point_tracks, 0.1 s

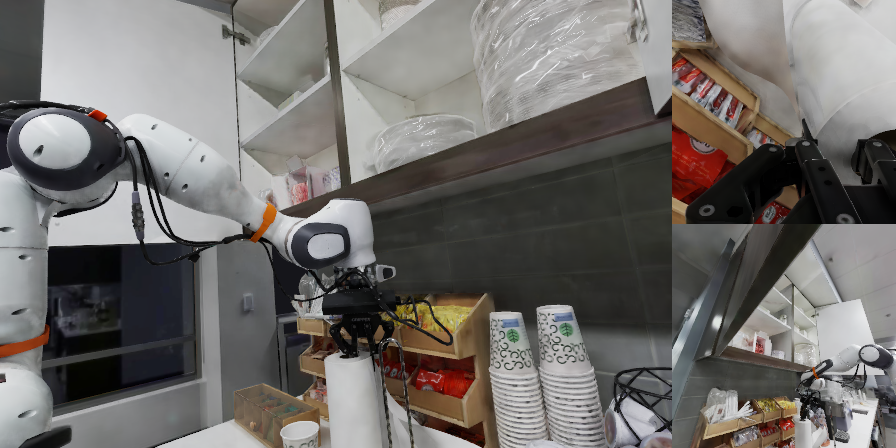R 62 293 719, 11 99 8, -98 10 14, 27. Camera 447, -9 -98 15
0: (359.6, 308.8, 0.710)
1: (377.1, 364.3, 0.716)
2: (354.8, 365.3, 0.723)

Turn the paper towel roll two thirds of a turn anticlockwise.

0: (359.7, 305.3, 0.712)
1: (370.8, 361.2, 0.719)
2: (361.1, 361.6, 0.722)
